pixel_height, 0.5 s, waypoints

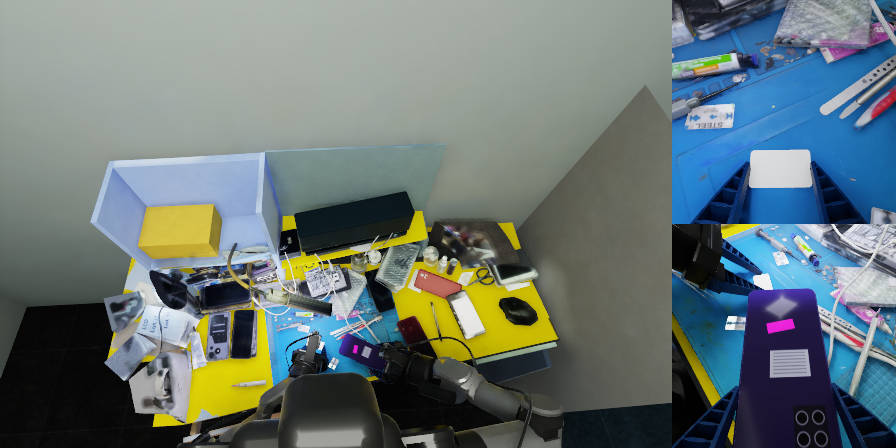R 122 1277 217, -69 65 31, 42 0 91, 73. L -76 1334 262, 17 70 69, 97 -1 -23, 46. Camera 1348, 0 87 49, 100 1 0

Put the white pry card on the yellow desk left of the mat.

R375357071500499500485 L316346023500500500486
